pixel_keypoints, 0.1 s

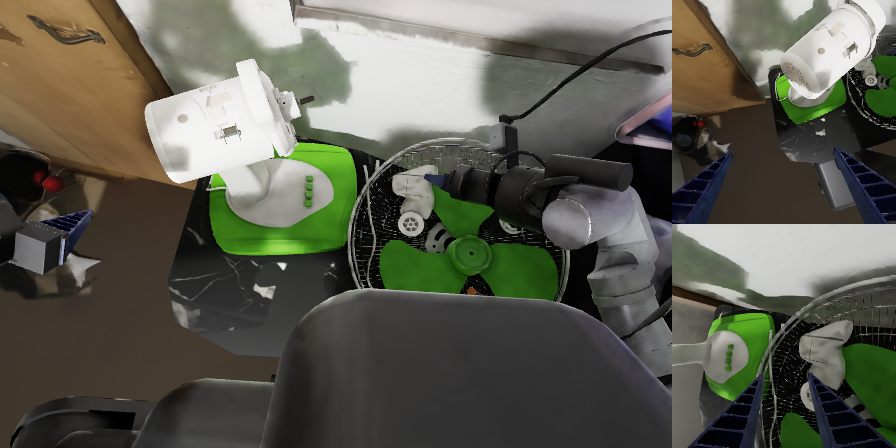R 184 -82 813, -52 -31 79, 82 9 57, 46. L -287 -27 429, 16 -31 94, 94 34 -5, 103. Camera 930, 0 -24 -97

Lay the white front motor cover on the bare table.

R616424420542382377558399400
